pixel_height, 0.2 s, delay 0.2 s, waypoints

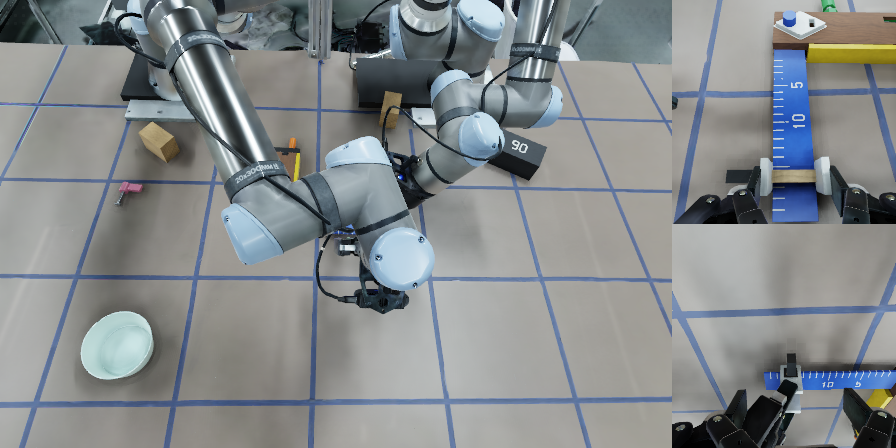R 102 709 373, 1 85 52, -100 1 0, 87. L 106 758 461, -50 86 -1, 0 0 100, 61. Camera 803, 4 86 51, 100 -5 0

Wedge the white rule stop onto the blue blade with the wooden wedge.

R372244095500500500501 L369219045500500500465
